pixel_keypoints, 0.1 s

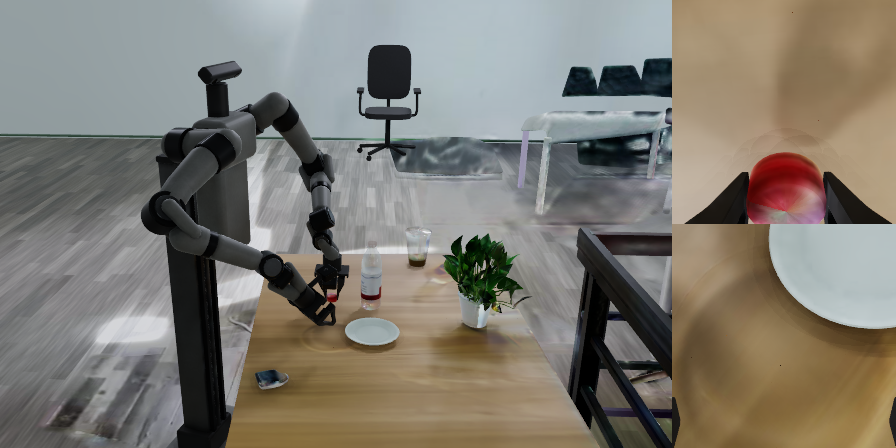R -38 244 1755, 45 54 71, 63 37 -68, 89. L -13 220 1979, -1 93 36, -100 -4 6, 31. Camera 922, 0 -94 -34

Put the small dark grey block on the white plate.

R459604487467626487491658481 L495559501490611500502612500
